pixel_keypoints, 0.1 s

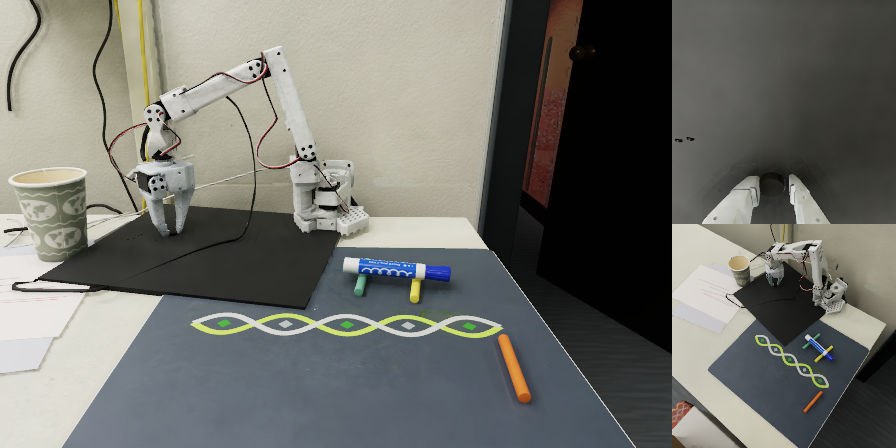R -230 6 674, -1 94 34, 74 -22 64, 11. Camera 264, 1 -94 -35

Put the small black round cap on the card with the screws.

R323379505326512510339507499
